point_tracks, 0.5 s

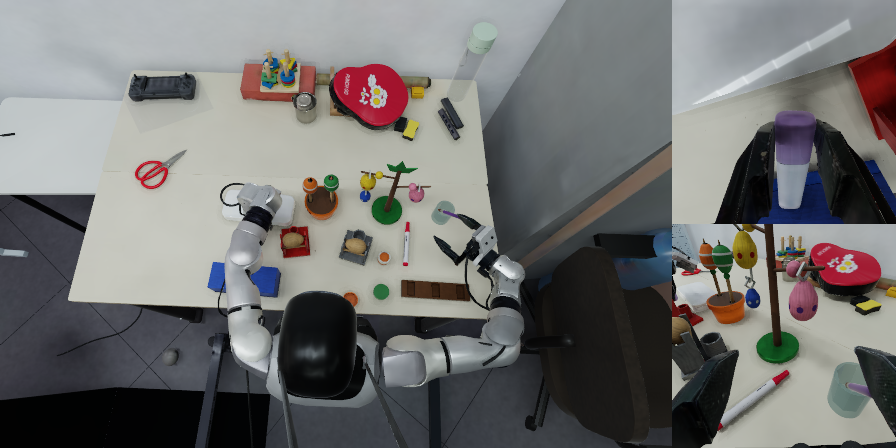R 281 10 908, -67 -62 42, 74 -63 25, 82. L -208 11 1020, -2 42 91, 90 40 -16, 25. Camera 1004, 0 -35 -94
0: (489.5, 259.6, 0.857)
1: (435.0, 241.0, 0.895)
2: (462.3, 215.0, 0.920)
10: (253.8, 207.9, 0.911)
11: (268.7, 231.0, 1.016)
12: (254.7, 224.6, 1.023)

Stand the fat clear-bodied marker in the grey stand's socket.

0: (489.5, 259.6, 0.858)
1: (435.0, 241.0, 0.895)
2: (462.4, 215.0, 0.921)
10: (246.0, 199.6, 0.863)
11: (270.8, 213.4, 0.973)
12: (265.3, 209.8, 0.979)
